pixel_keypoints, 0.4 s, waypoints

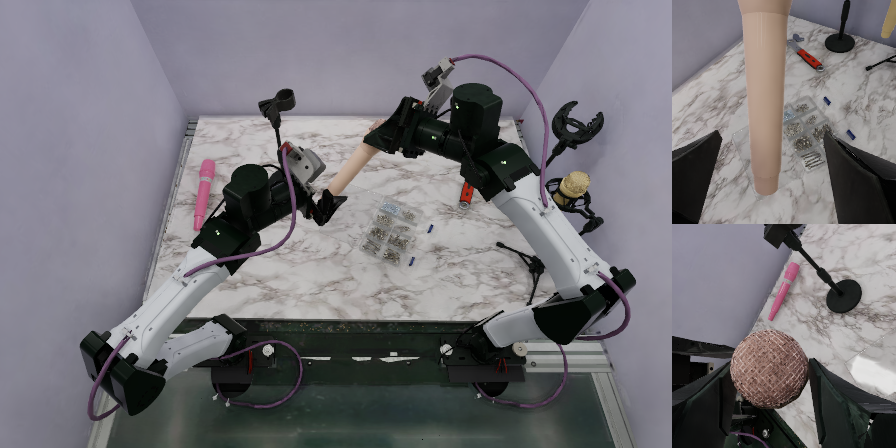R 81 -171 721, -75 -42 52, 60 -10 79, 51. L -10 -83 743, 79 -48 38, 60 74 -30, 79. Camera 936, 1 -51 -86

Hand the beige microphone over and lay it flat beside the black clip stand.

R593400502536371525544373480 L458464513522453515491399514
